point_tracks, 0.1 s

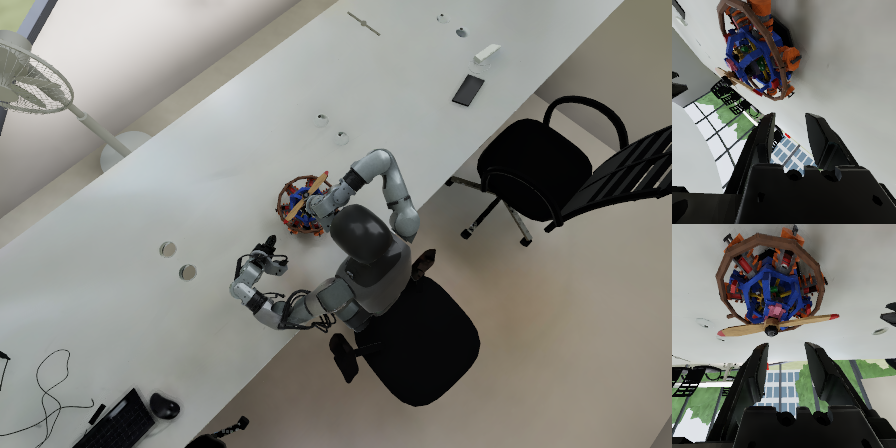R -87 -62 1085, -30 -7 95, -77 61 -20, 39. L -217 56 1120, 18 -52 84, -62 61 50, 33. Camera 1235, -1 -30 -95
0: (318.3, 205.5, 0.971)
1: (316.2, 199.4, 1.091)
2: (301.7, 210.4, 1.079)
10: (257.0, 262.9, 1.019)
11: (266.4, 245.3, 1.133)
12: (274.7, 236.1, 1.106)

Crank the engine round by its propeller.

done
